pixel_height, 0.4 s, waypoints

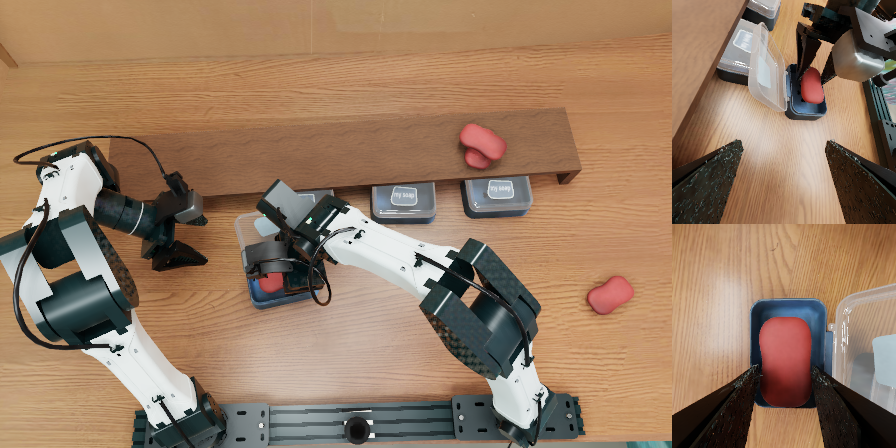R -88 855 227, -34 94 -9, -22 2 98, 50. L -241 809 275, 73 67 -10, 17 -32 -93, 81. Camera 903, -1 94 35, 100 1 0

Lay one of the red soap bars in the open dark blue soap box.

R292277029500500501496 L200241094501500500499
